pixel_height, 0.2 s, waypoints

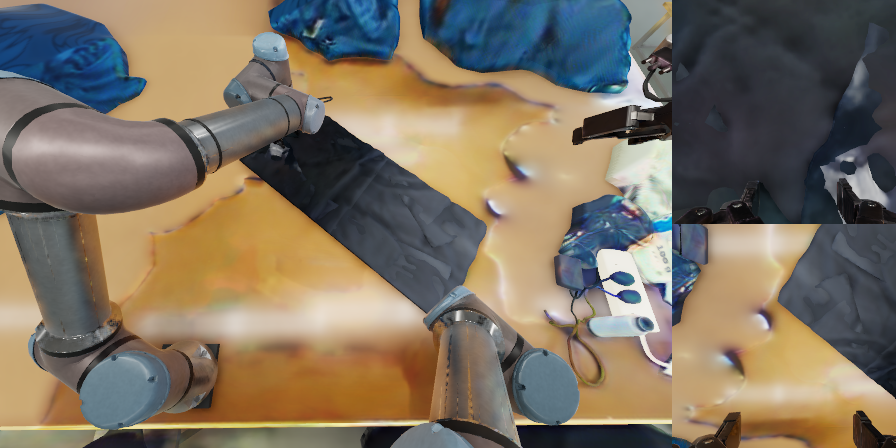R 429 351 299, -1 89 45, -100 -2 1, 88. L -152 725 608, -1 100 -1, -68 -1 -73, 65. Camera 759, 0 92 39, 100 0 0

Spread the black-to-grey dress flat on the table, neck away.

L289139036500500500500
